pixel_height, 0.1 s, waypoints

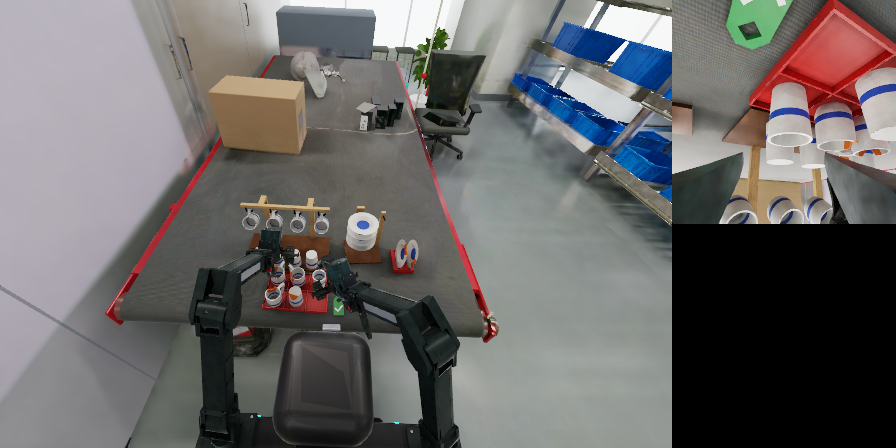R 0 822 507, -33 71 62, -88 0 -47, 66. L -190 830 633, 3 74 67, -100 1 3, 59. Camera 930, 2 72 69, 100 -3 0

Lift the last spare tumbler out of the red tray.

R325280098500502499499 L276253099503501500501
